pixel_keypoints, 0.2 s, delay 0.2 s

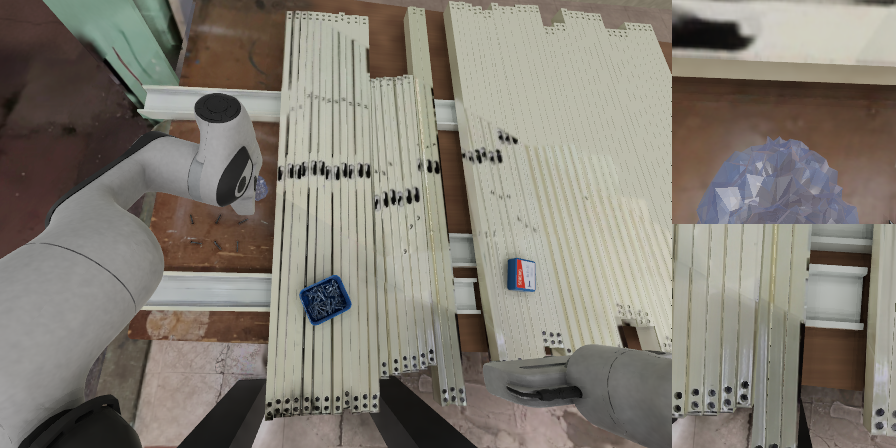R 294 218 420, -11 29 95, 99 -2 12, 78. L -217 -104 698, -11 29 95, 5 96 -28, 49. Camera 741, 9 -28 -96

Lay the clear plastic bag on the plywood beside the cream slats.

L405402523415453522416422518
